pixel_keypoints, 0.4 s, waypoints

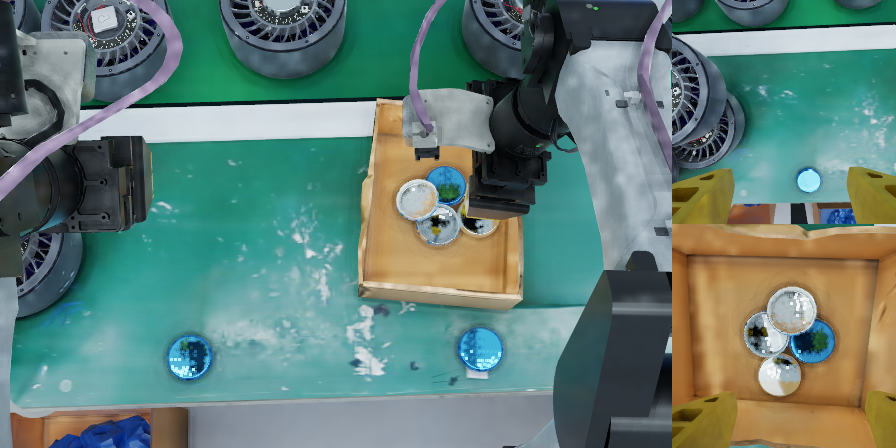R 138 -59 751, -26 28 92, 3 -95 30, 69. L -192 -37 576, -1 -13 99, 100 -2 1, 59. Camera 816, 0 -30 -96

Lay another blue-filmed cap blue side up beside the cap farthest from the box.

R631352594594501567587386581 L185446500303426500193428500
